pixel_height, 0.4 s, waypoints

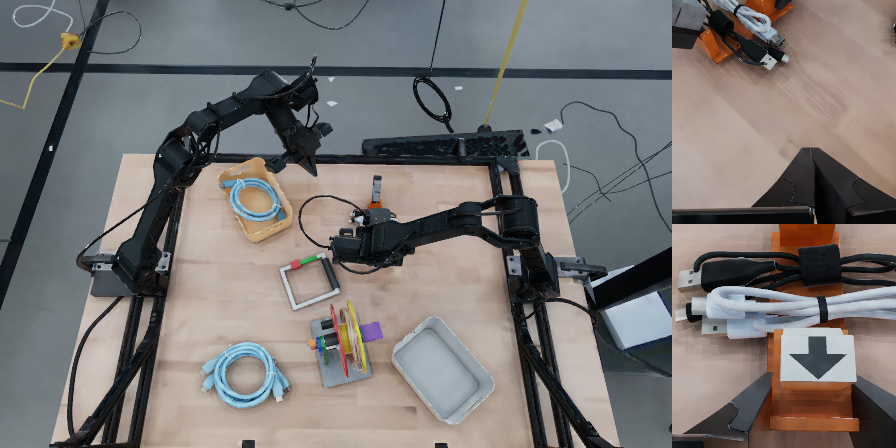R 100 1004 435, 1 79 61, 100 2 -4, 28. L -53 910 561, 44 77 -46, -72 0 -69, 0. Camera 1029, 0 91 42, 100 0 0

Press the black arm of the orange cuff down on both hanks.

R353240025501452500487 L313172119501500499500
